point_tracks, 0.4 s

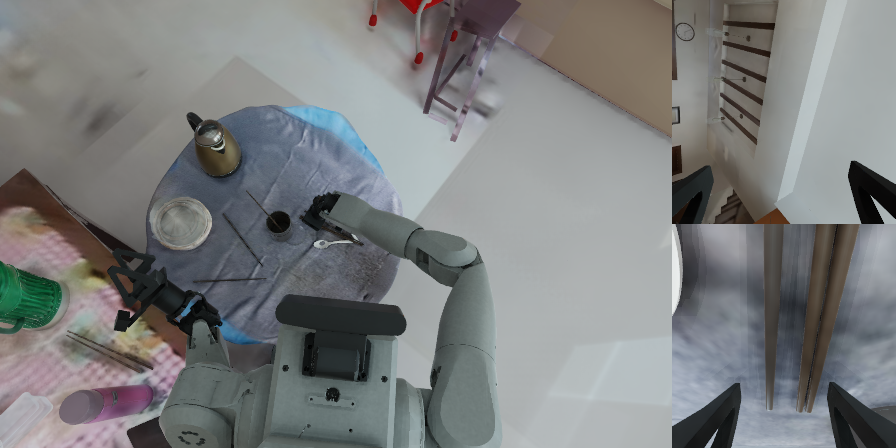R -85 -26 1484, -32 16 93, -47 83 -31, 58. L -421 74 800, -61 -63 -48, 40 27 -87, 89. Camera 1403, 2 -34 -94
0: (321.9, 210.3, 1.372)
1: (317.5, 207.9, 1.496)
2: (306.8, 225.8, 1.472)
10: (167.3, 296.9, 0.857)
11: (115.6, 273.3, 0.752)
12: (118.9, 253.1, 0.847)

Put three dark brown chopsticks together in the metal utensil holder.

0: (321.5, 210.5, 1.376)
1: (317.0, 208.6, 1.499)
2: (306.6, 225.9, 1.476)
10: (167.3, 296.9, 0.857)
11: (115.6, 273.4, 0.752)
12: (118.9, 253.1, 0.847)
